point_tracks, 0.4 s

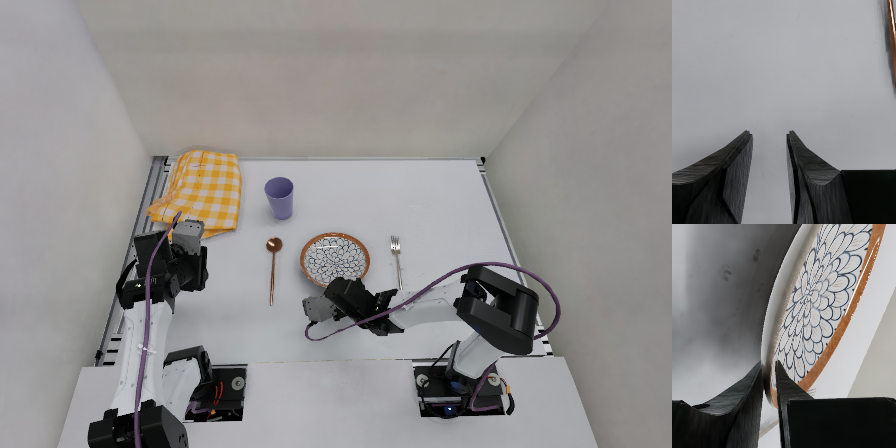R 31 164 990, -37 -15 92, -19 -95 -23, 8. L -331 120 898, 9 -16 98, 99 13 -7, 26. Camera 950, 2 -57 -82
0: (367.5, 300.2, 0.880)
1: (348.4, 289.7, 0.993)
2: (346.6, 280.3, 0.987)
10: (174.4, 289.8, 0.780)
11: (209.2, 274.4, 0.896)
12: (190.9, 271.8, 0.899)

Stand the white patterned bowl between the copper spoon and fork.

0: (367.5, 301.1, 0.884)
1: (347.8, 289.3, 0.996)
2: (346.5, 282.5, 0.991)
10: (174.4, 289.7, 0.780)
11: (209.1, 274.3, 0.896)
12: (190.8, 271.6, 0.899)
